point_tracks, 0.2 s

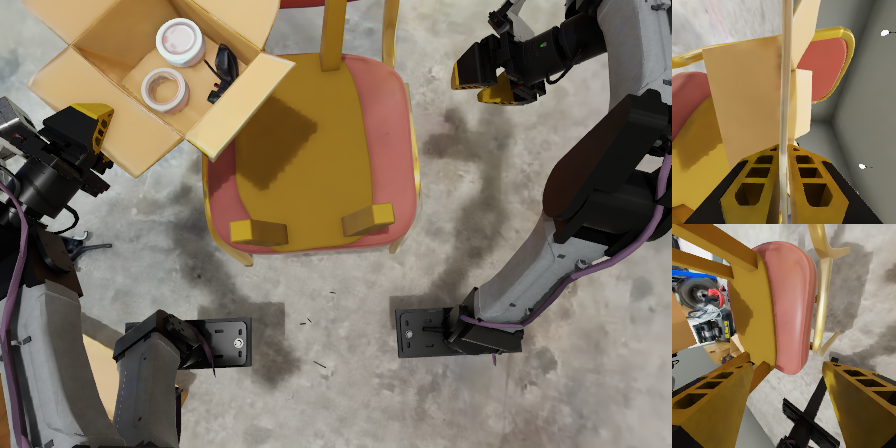R 211 -210 624, -63 15 76, 77 6 63, 70. L -279 -131 484, 48 -83 29, 6 -29 -95, 5. Camera 1170, 2 -19 -98
0: (552.1, 52.2, 0.533)
1: (454.7, 81.0, 0.596)
2: (487.4, 96.6, 0.653)
10: (36.1, 196.4, 0.450)
11: (99.7, 109.9, 0.473)
12: (109.7, 121.1, 0.496)

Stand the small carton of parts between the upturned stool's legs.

0: (552.1, 52.2, 0.533)
1: (454.8, 81.1, 0.596)
2: (487.3, 96.6, 0.653)
10: (51.2, 192.1, 0.439)
11: (121.7, 107.4, 0.460)
12: (129.3, 116.5, 0.479)
